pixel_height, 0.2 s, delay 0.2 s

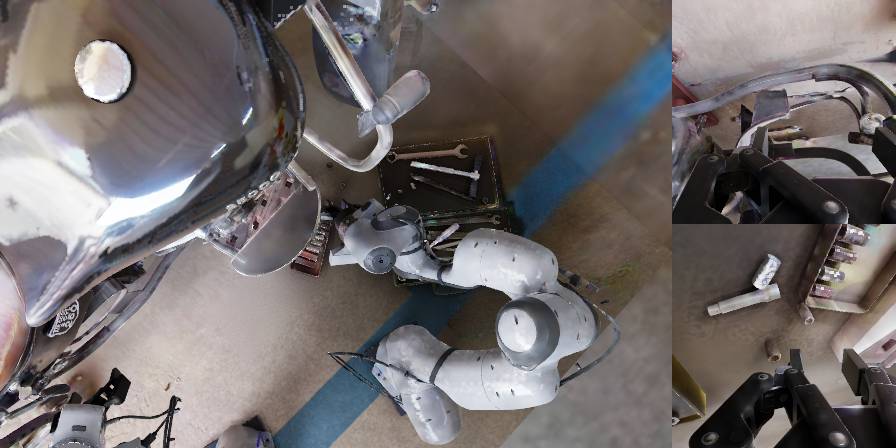R 19 1343 184, -28 83 48, -96 -27 -9, 41. L -473 1031 -230, -24 88 40, -86 0 -51, 89. Camera 1399, 1 100 10, 100 -1 0

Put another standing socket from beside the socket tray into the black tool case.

R335204056500500501501 L098383367500500500501
